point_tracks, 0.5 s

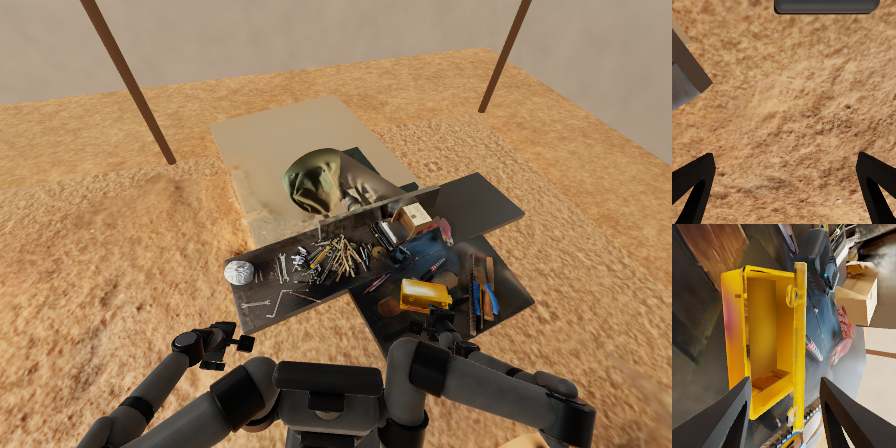R 323 301 1022, -11 -27 96, 12 -96 -26, 44. L -345 395 928, 0 63 77, -7 77 -63, 89. Camera 1102, 1 -64 -77
0: (446.7, 333.9, 0.907)
1: (428.5, 320.2, 1.030)
2: (432.3, 303.6, 1.013)
10: (212.7, 338.2, 0.835)
11: (219.4, 370.2, 0.893)
12: (230.1, 333.5, 0.962)

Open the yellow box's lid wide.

0: (447.1, 334.5, 0.908)
1: (428.9, 320.9, 1.031)
2: (432.8, 304.1, 1.014)
10: (203.4, 343.3, 0.821)
11: (211.1, 375.1, 0.881)
12: (222.0, 337.5, 0.949)
